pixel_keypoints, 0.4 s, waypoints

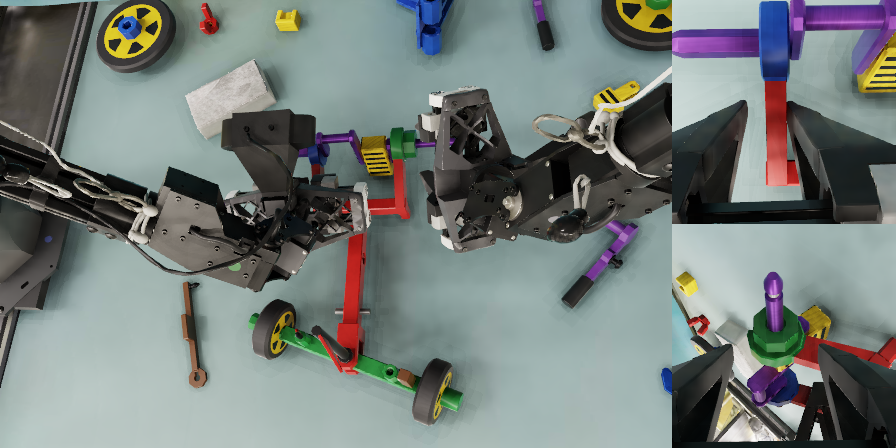R 97 -74 703, -27 -31 91, 13 93 35, 46. L -24 -40 773, 21 -36 91, 97 -5 -24, 20. Camera 707, -27 -36 -89

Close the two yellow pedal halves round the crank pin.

R646437500590350501595435499 L440521448494457452455460456
